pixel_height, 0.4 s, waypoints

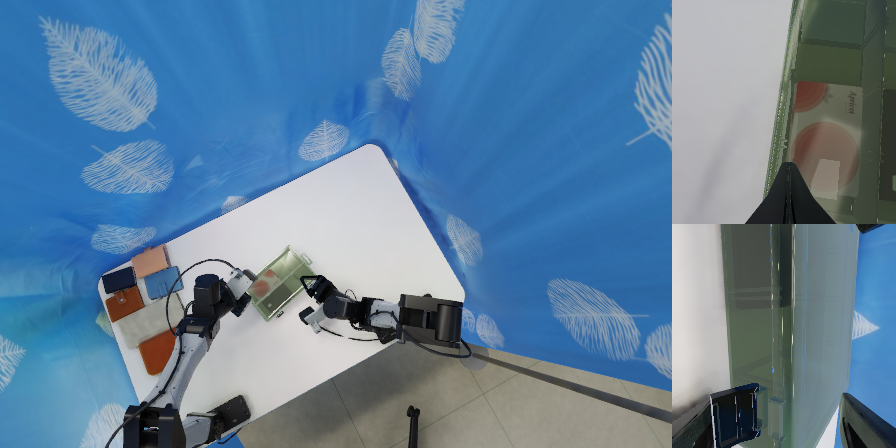R -91 1152 78, -74 52 43, -36 -85 39, 69. L -272 1132 79, 36 80 48, 78 2 -62, 0. Camera 1192, -1 97 23, 100 1 0

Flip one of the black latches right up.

R309285045501501501501 L248290043493500502500
